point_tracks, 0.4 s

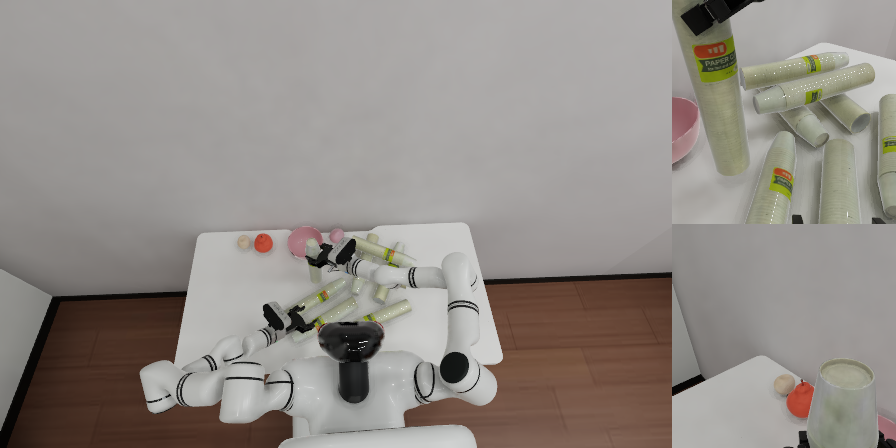R -76 100 1290, -72 -17 67, 58 -68 45, 50. L -101 324 1303, 59 -13 80, 66 65 -38, 59. Camera 1406, -2 -52 -85
0: (339.2, 260.9, 1.209)
1: (308.2, 259.9, 1.275)
2: (320.4, 245.7, 1.306)
10: (283.5, 327.9, 1.207)
11: (314.5, 324.2, 1.288)
12: (300.4, 307.6, 1.318)

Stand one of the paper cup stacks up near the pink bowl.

0: (339.4, 266.2, 1.233)
1: (310.0, 263.3, 1.302)
2: (321.0, 250.5, 1.328)
10: (292.3, 328.1, 1.207)
11: (318.8, 329.0, 1.298)
12: (305.7, 310.8, 1.325)
